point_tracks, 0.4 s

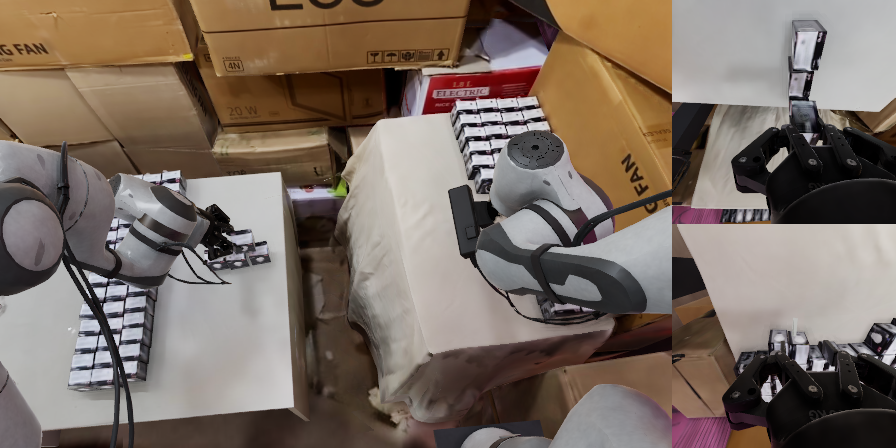R 328 42 892, 20 41 89, -6 -90 43, 57. L -240 42 1101, 49 30 82, -16 -89 43, 32. Camera 1136, 0 -43 -90
0: (512.0, 220.3, 0.785)
1: (507.8, 264.2, 0.875)
2: (499.3, 227.9, 0.908)
10: (200.3, 226.8, 1.003)
11: (236.1, 231.8, 1.112)
12: (237.6, 251.3, 1.090)

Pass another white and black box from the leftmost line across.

0: (504.3, 230.3, 0.828)
1: (500.8, 271.5, 0.918)
2: (493.6, 236.4, 0.951)
10: (202.4, 230.5, 1.019)
11: (237.9, 240.9, 1.121)
12: (238.5, 248.3, 1.113)
